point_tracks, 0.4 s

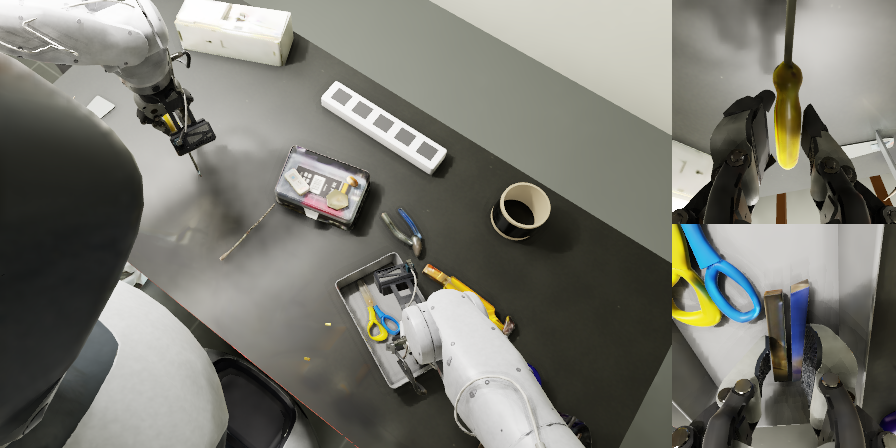R 140 202 932, -3 27 96, 95 -29 11, 23. L -296 -179 966, 0 36 93, -85 49 -19, 18. Camera 961, 0 -35 -94
0: (428.6, 333.8, 0.817)
1: (403.8, 342.0, 0.930)
2: (426.6, 334.5, 0.935)
10: (153.3, 87.4, 0.854)
11: (165.0, 131.3, 0.962)
12: (184.0, 121.7, 0.969)

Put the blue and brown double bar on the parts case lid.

0: (435.3, 327.7, 0.764)
1: (414.6, 335.2, 0.879)
2: (425.8, 331.5, 0.881)
10: (153.2, 87.5, 0.854)
11: (169.5, 129.0, 0.964)
12: (179.4, 124.1, 0.968)
